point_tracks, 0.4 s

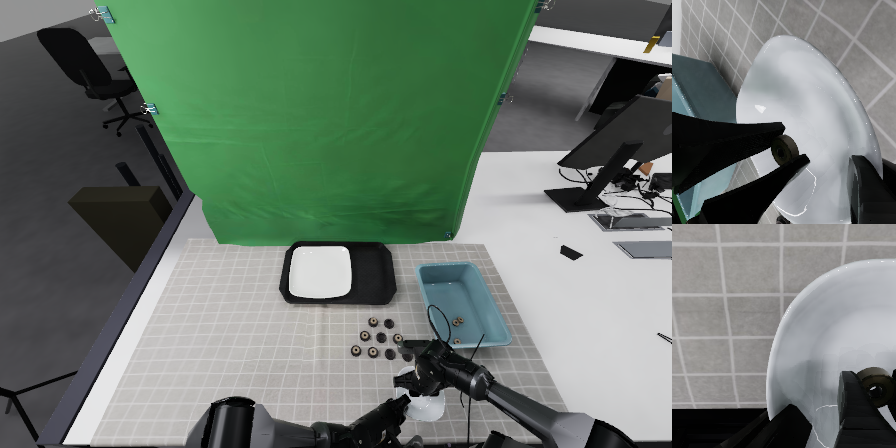R 215 434 724, 3 72 69, 100 -2 -2, 21. L 170 471 710, 64 17 75, -54 79 28, 3. Camera 923, -2 -69 -72
0: (427.5, 374.4, 0.641)
1: (410.6, 390.4, 0.724)
2: (426.3, 390.2, 0.723)
10: (377.4, 425.4, 0.620)
11: (399.6, 410.7, 0.713)
12: (405.1, 405.1, 0.706)

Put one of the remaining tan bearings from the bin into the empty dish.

0: (427.3, 374.8, 0.644)
1: (412.3, 389.4, 0.730)
2: (423.0, 389.2, 0.729)
10: (377.3, 425.3, 0.620)
11: (399.9, 410.3, 0.712)
12: (404.7, 405.5, 0.707)
